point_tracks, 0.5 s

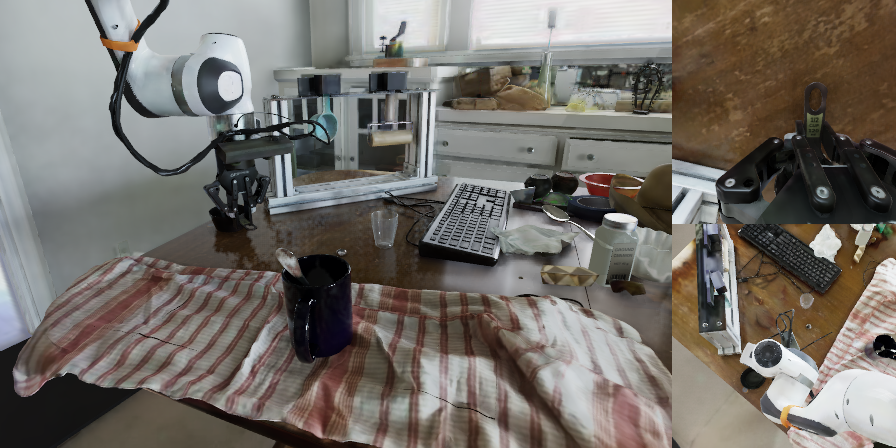R -192 -6 846, 3 93 37, -80 24 -54, 20. Camera 337, -3 -93 -37
0: (235.4, 163.5, 0.801)
1: (251.4, 218.5, 0.857)
2: (233.3, 223.2, 0.835)

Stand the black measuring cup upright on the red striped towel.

0: (232.2, 148.6, 0.781)
1: (244.1, 207.0, 0.831)
2: (234.8, 209.2, 0.820)
